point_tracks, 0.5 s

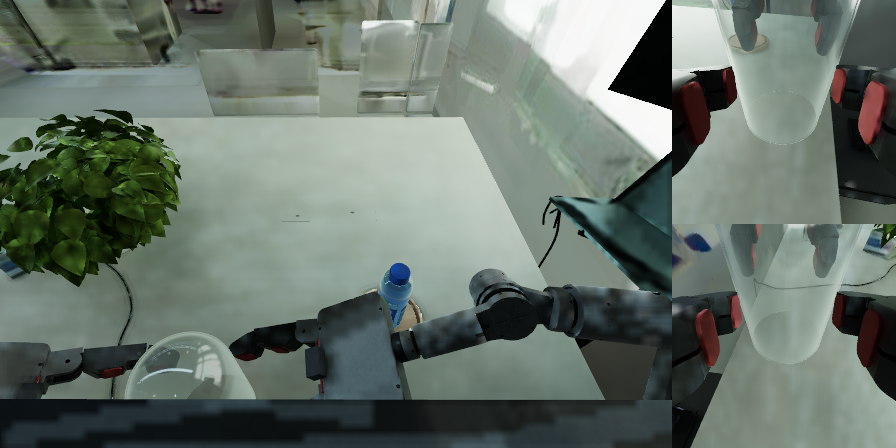R -167 288 544, -89 36 26, -11 -75 65, 106. L -289 299 531, 89 20 42, 14 75 -65, 106. Base. Head 0 49. Camera 747, 0 -66 -75
0: (298.9, 376.4, 0.512)
1: (234.5, 437.3, 0.503)
2: (240.9, 355.7, 0.585)
10: (73.3, 407.1, 0.481)
11: (153.4, 449.9, 0.490)
12: (169.8, 364.8, 0.572)
base: (0.000, 0.000, 0.000)
head: (-0.001, 0.850)

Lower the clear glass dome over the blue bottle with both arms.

0: (298.2, 376.3, 0.511)
1: (233.0, 437.3, 0.500)
2: (239.6, 355.6, 0.583)
10: (73.8, 407.0, 0.481)
11: (153.2, 450.8, 0.487)
12: (170.6, 365.2, 0.569)
base: (0.000, 0.000, 0.003)
head: (-0.001, 0.848)
